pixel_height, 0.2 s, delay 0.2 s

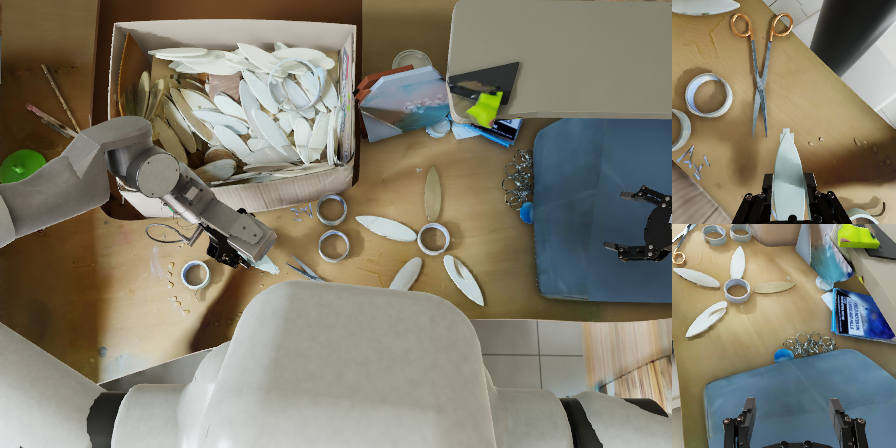R 416 869 227, -61 71 36, 34 -18 92, 69. L -136 965 201, 40 87 -29, -57 -1 -82, 29. Camera 1021, 0 97 25, 100 0 0

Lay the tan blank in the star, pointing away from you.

R622221151500500500501 L267251059500492500471
